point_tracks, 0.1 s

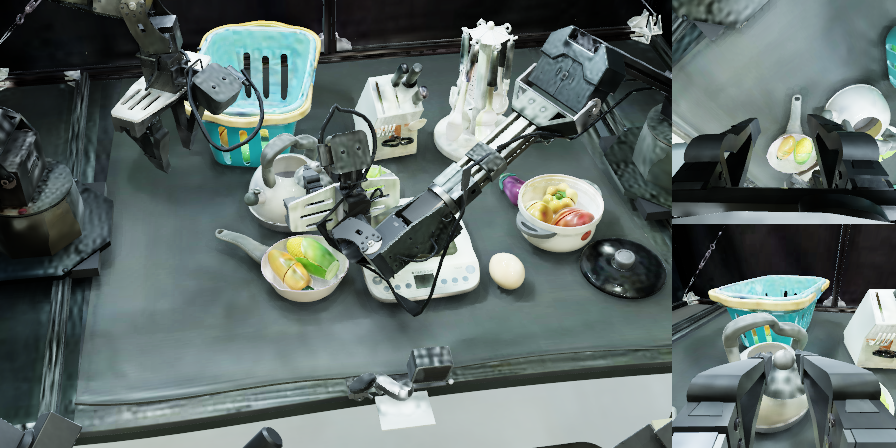R -26 -75 1257, -36 -54 76, 93 -23 28, 18. L -205 -98 1176, 10 77 63, 48 -59 64, 46. Camera 887, 0 -75 -66
0: (349.2, 216.0, 1.166)
1: (303.7, 171.9, 1.252)
2: (330.0, 166.0, 1.262)
10: (153.8, 64.4, 1.100)
11: (190.3, 133.4, 1.197)
12: (159.5, 161.2, 1.154)

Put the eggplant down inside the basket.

0: (348.5, 212.7, 1.160)
1: (304.5, 167.8, 1.246)
2: (326.2, 163.1, 1.255)
10: (136.6, 102.1, 1.100)
11: (170.6, 168.3, 1.198)
12: (136.5, 197.1, 1.154)
